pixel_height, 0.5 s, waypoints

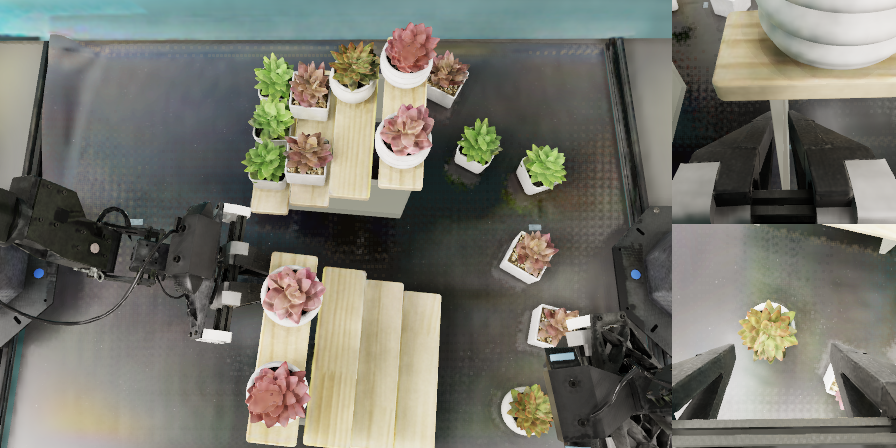R 253 658 11, -33 94 -5, -12 1 99, 60. L -42 690 137, 92 39 -9, -10 0 -99, 7. Camera 811, 2 96 29, 100 -2 0

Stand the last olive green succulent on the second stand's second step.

R577408122502500499501 L286285121500500500493
